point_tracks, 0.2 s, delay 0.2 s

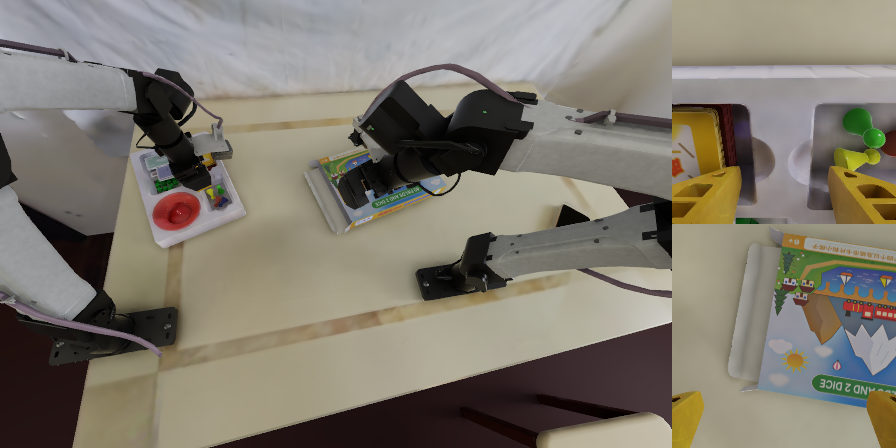R 65 -87 506, -35 2 94, 82 -49 31, 94. L -333 -119 627, 0 40 92, 49 80 -35, 49. Camera 567, 8 -44 -89
0: (404.8, 166.2, 0.394)
1: (345.6, 193.2, 0.489)
2: (390.1, 168.2, 0.524)
10: (172.3, 141.7, 0.518)
11: (205.4, 186.2, 0.615)
12: (196.7, 165.6, 0.640)

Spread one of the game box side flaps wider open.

0: (404.5, 166.4, 0.394)
1: (345.6, 193.4, 0.489)
2: (390.0, 168.4, 0.525)
10: (171.1, 139.6, 0.514)
11: (201.5, 176.7, 0.621)
12: (199.0, 170.8, 0.627)
